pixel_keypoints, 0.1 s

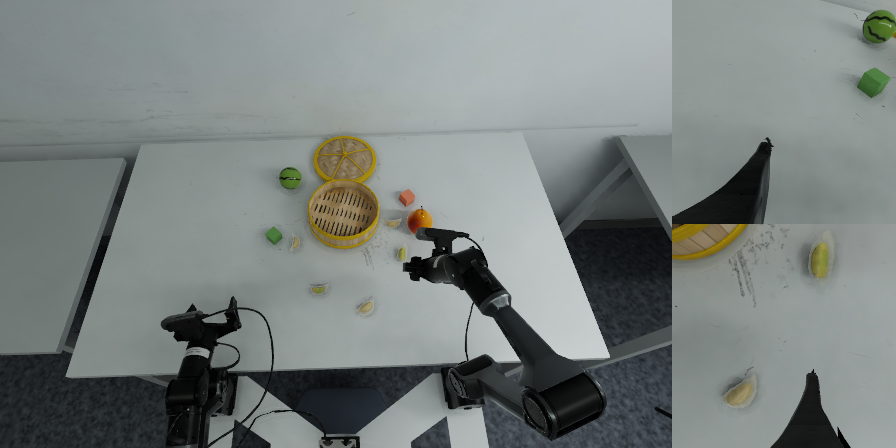R 215 115 907, -13 18 98, 99 10 11, 55. L -298 200 898, -4 -59 81, 97 -20 -11, 100. Camera 996, -2 -52 -86

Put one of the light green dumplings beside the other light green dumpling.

R598556502563568495590572497
